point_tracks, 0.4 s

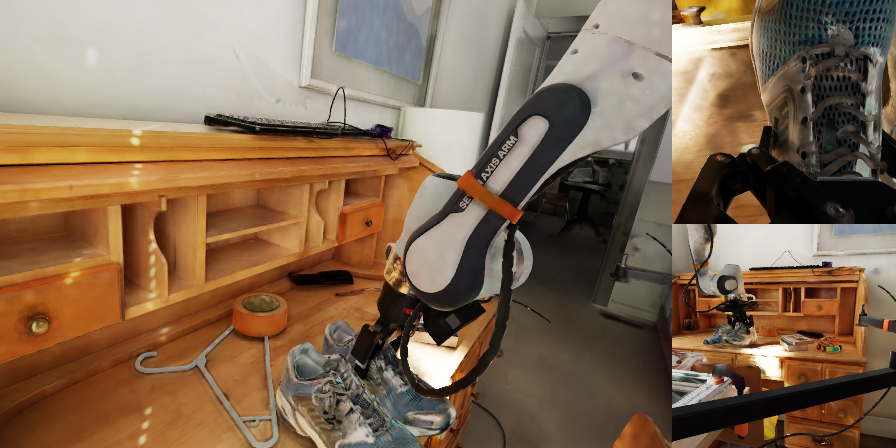R 66 239 654, -28 89 36, -67 9 -74, 79. Camera 456, 10 -96 -26
0: (398.8, 307.5, 0.611)
1: (391.4, 355.3, 0.691)
2: (356.8, 376.3, 0.618)

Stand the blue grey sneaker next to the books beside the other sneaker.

0: (399.2, 307.5, 0.611)
1: (392.4, 354.9, 0.692)
2: (356.1, 376.8, 0.616)
